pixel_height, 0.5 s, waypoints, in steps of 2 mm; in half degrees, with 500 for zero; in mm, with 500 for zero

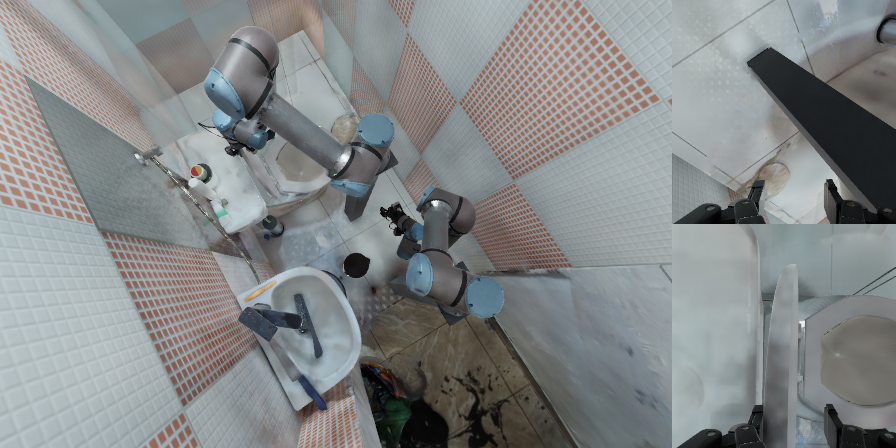R -407 1386 561, -1 100 0, 86 1 51, 50. L 278 1773 378, -41 73 54, -89 -45 -6, 50. Camera 2267, 0 99 16, 100 0 0

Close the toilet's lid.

R248151440500500499499 L386209247500500500499
